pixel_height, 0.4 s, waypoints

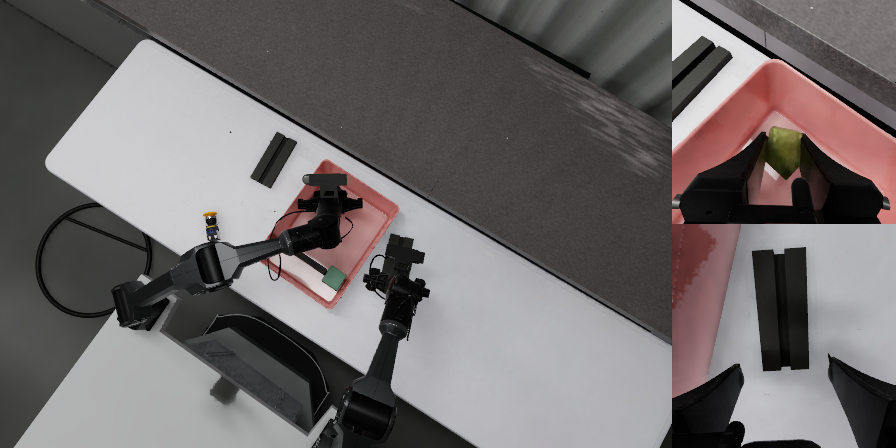R 141 1234 89, 5 99 17, 97 -1 -24, 84. L -17 1218 321, 2 77 63, 100 -3 1, 29. Camera 1303, 0 98 19, 100 0 0

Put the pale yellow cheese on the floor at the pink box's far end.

R394282056500500500501 L331192071499499500488
